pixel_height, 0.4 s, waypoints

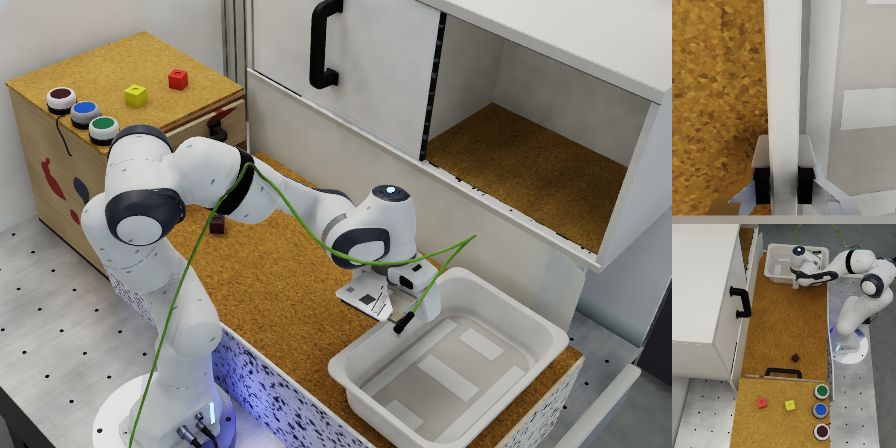R 186 1200 1115, 12 98 -13, 70 -18 -69, 17. Camera 1254, 3 64 77, 100 -5 0

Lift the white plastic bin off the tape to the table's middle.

R397310101498500496483
